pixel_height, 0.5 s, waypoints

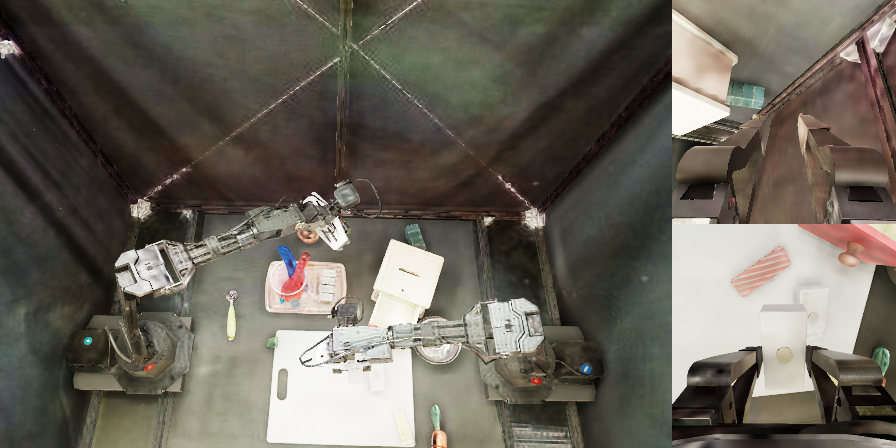R 64 1127 181, 18 98 -5, 98 -18 2, 36. L 38 1079 527, 53 79 32, -52 0 85, 20. Camera 1253, 1 90 44, 100 -2 0

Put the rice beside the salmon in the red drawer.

R395319160496536480488 L344225174500500500501
